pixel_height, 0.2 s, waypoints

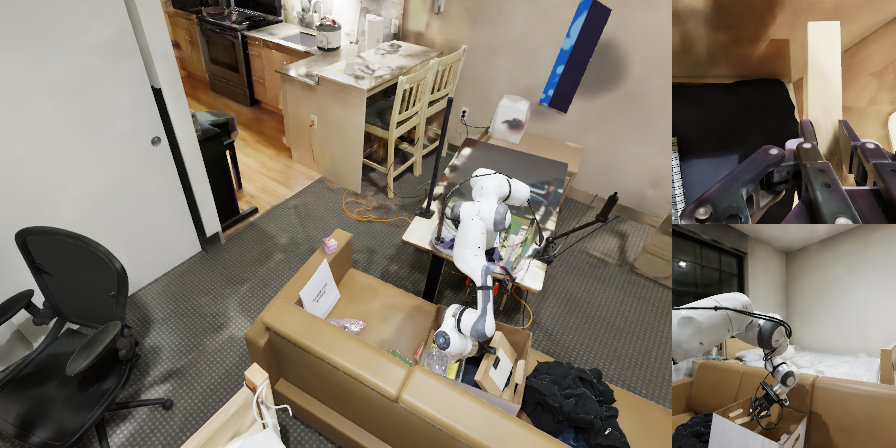R 624 1431 847, 74 62 26, 64 -51 -57, 22. Camera 1680, 0 66 75, 100 0 0

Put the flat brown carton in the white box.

R489354214496500499478
